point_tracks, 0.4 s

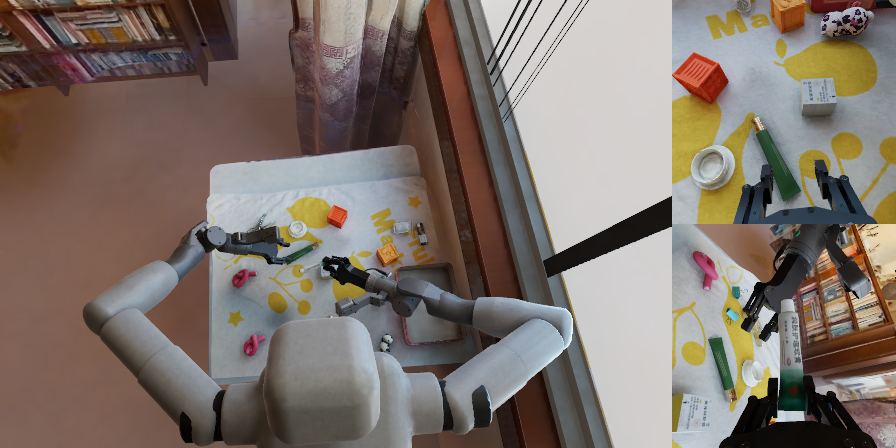R -26 116 1122, -84 -32 43, -1 -78 -62, 23. L -157 89 1232, 75 18 64, 12 91 -39, 41. Camera 1282, 0 -38 -92
0: (363.2, 279.9, 1.071)
1: (327.2, 269.2, 1.136)
2: (326.8, 258.6, 1.109)
10: (253.4, 246.8, 1.155)
11: (287.3, 261.2, 1.220)
12: (286.1, 243.1, 1.244)

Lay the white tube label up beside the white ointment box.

0: (364.5, 281.5, 1.084)
1: (330.5, 271.4, 1.154)
2: (330.4, 265.7, 1.145)
10: (258.2, 252.1, 1.179)
11: (289.5, 262.5, 1.259)
12: (284.4, 245.6, 1.283)
